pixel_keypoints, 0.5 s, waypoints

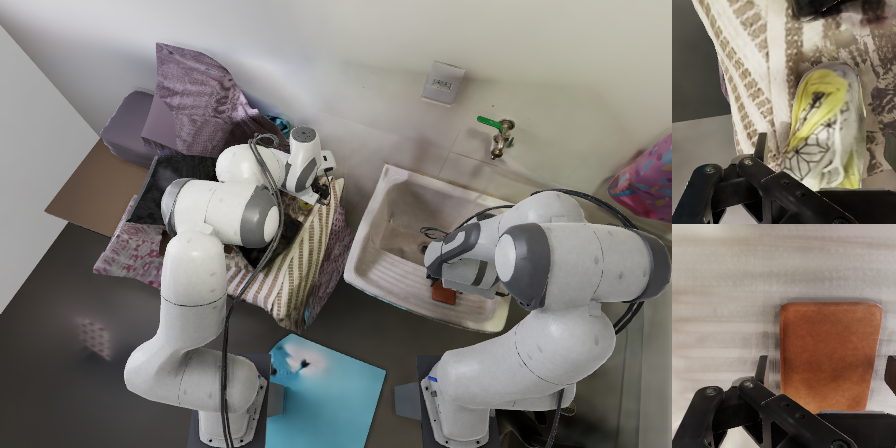R 342 199 1197, -9 60 79, -97 -24 7, 88. L -95 -103 1361, -2 42 91, -88 -45 18, 87. Camera 1299, 1 -42 -91

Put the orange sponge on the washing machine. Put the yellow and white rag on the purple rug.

R620569513624604512590592512 L472434517461450516487469516
